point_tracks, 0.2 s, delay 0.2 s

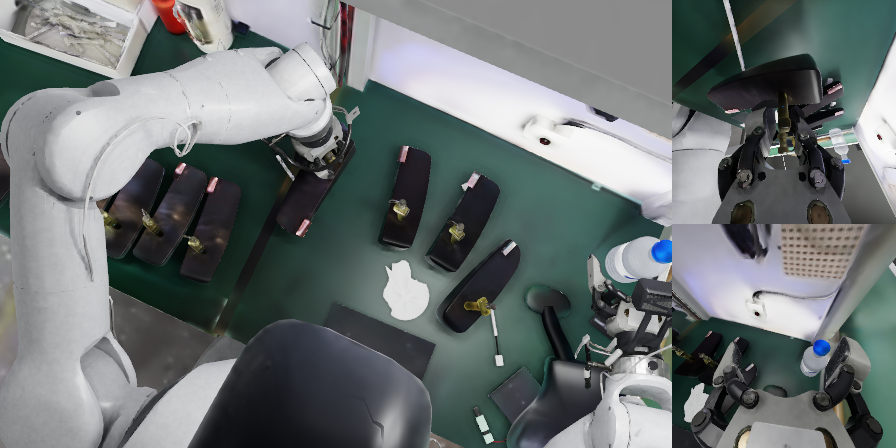R 429 53 961, 16 -90 40, 99 17 -2, 120. L -9 -106 1119, 20 30 93, 78 -62 3, 15. Camera 1227, 0 -16 -99
0: (637.5, 342.6, 0.912)
1: (587.4, 252.7, 0.962)
2: (684.8, 269.5, 0.959)
10: (313.9, 128.8, 1.008)
11: (339.0, 153.6, 1.120)
12: (322.3, 166.7, 1.119)

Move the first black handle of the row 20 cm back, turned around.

10: (315.9, 128.9, 1.035)
11: (337.2, 154.2, 1.147)
12: (328.7, 162.3, 1.146)
